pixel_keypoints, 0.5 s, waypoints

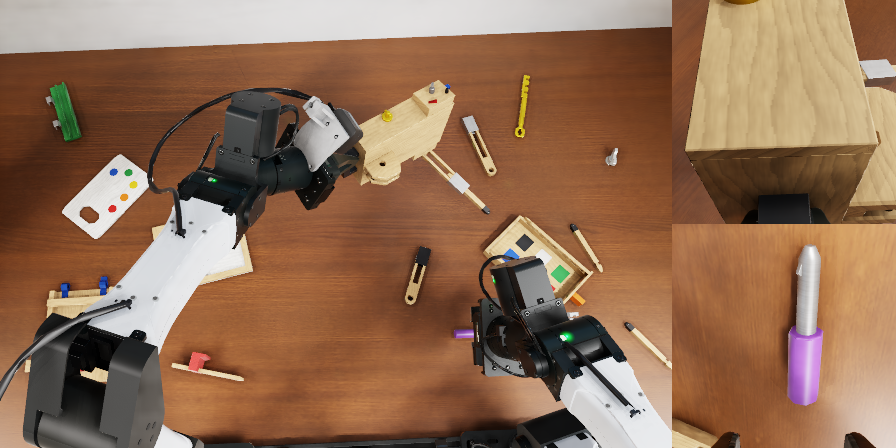R 211 161 832, -17 12 98, 2 99 -12, 33. L 16 -93 791, 73 -21 65, 52 79 -32, 14. Camera 896, 0 -37 -93

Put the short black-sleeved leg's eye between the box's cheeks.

R681664492639623493642682494 L444422500515411503508395497
